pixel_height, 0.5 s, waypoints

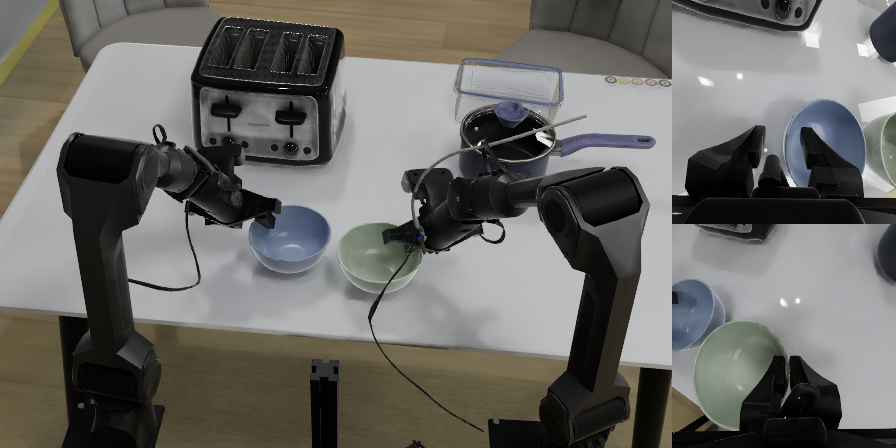R 128 961 988, -29 84 46, 94 17 29, 4. L -134 963 1045, 36 82 45, 93 -26 -27, 40. Camera 1020, 0 68 73, 100 0 0

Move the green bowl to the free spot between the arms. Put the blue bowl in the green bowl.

R417248052499499498496 L253224054497500499499
